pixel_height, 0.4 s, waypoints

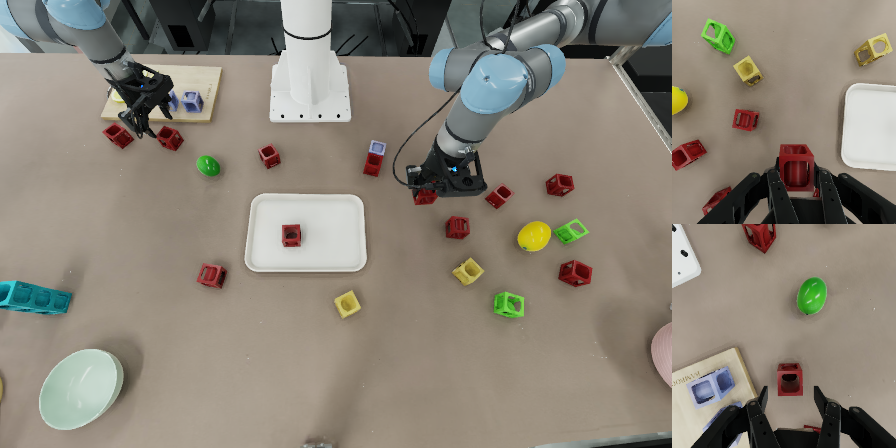R -462 628 574, 0 100 0, -37 0 -93, 72. L 243 575 352, 0 100 0, -100 0 -8, 45. Camera 700, 4 91 41, 100 -5 0

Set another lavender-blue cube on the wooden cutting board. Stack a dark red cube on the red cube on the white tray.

R161126072500500500499 L363216090500502500460
